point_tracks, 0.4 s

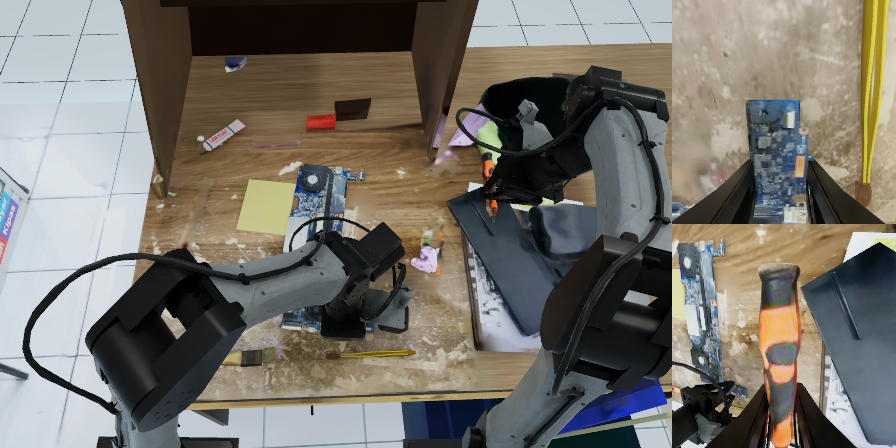R 244 -48 729, -41 28 87, 91 23 36, 18. L 19 167 791, 8 49 87, -7 87 -49, 35. Camera 787, 1 -48 -88
0: (554.8, 162.9, 0.625)
1: (482.4, 190.0, 0.722)
2: (501.7, 196.2, 0.736)
10: (342.3, 297.0, 0.687)
11: (346.4, 338.4, 0.777)
12: (348.4, 306.7, 0.804)

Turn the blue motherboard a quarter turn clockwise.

0: (554.8, 162.8, 0.625)
1: (487.0, 191.3, 0.726)
2: (497.0, 194.5, 0.733)
10: (339.8, 295.0, 0.685)
11: (344.7, 325.5, 0.785)
12: (345.0, 314.0, 0.794)
